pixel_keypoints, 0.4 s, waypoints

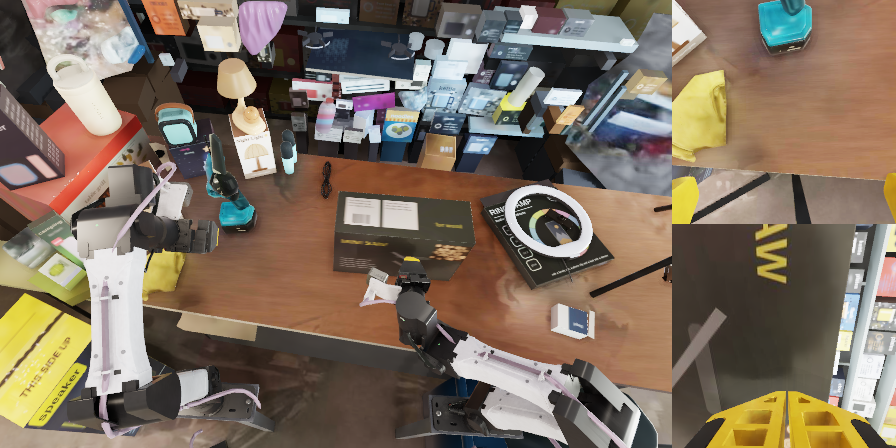R 171 88 843, 8 -75 66, 1 -66 -75, 0. L -312 22 743, 2 7 100, 100 6 -2, 94. Camera 956, 2 -53 -85

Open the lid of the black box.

R577610507574547506575540506
